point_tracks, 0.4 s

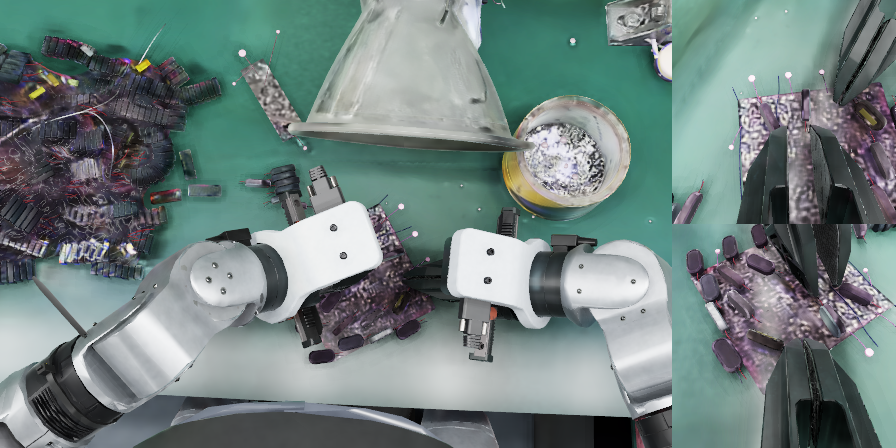R 66 47 704, -82 0 57, 13 -97 19, 0. L 25 26 695, 67 -11 73, 34 93 -17, 11. Camera 711, 0 -20 -98
0: (558.0, 287.4, 0.635)
1: (414.7, 293.3, 0.702)
2: (417.5, 269.2, 0.706)
10: (256.7, 279.8, 0.607)
11: (373.1, 274.5, 0.692)
12: (360.0, 238.9, 0.698)

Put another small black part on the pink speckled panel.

0: (557.2, 289.4, 0.636)
1: (415.3, 295.3, 0.705)
2: (418.3, 271.3, 0.709)
10: (202.2, 261.7, 0.592)
11: (329.4, 272.9, 0.676)
12: (321.3, 235.9, 0.681)
